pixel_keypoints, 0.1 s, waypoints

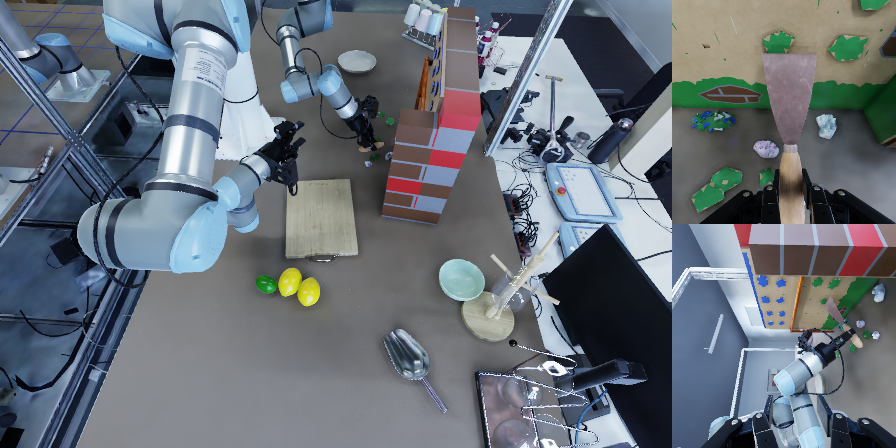R -102 -268 1012, 57 -65 50, -1 61 80, 55. L 147 -302 1332, 57 56 60, -19 80 -57, 28. Camera 1000, 1 -58 -82

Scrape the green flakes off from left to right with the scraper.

R438397499464350504466378497 L525356510541393515542387503
